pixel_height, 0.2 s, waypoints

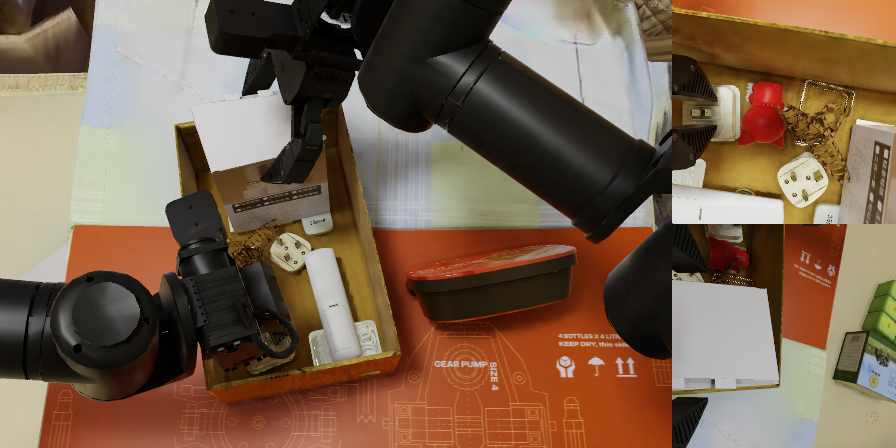R -110 700 370, -48 86 -16, -24 4 97, 108. L -110 802 171, 0 100 0, 93 0 36, 22. Camera 851, -3 93 36, 100 3 0

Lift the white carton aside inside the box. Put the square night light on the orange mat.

R257145151500500500460 L261337050500500500478
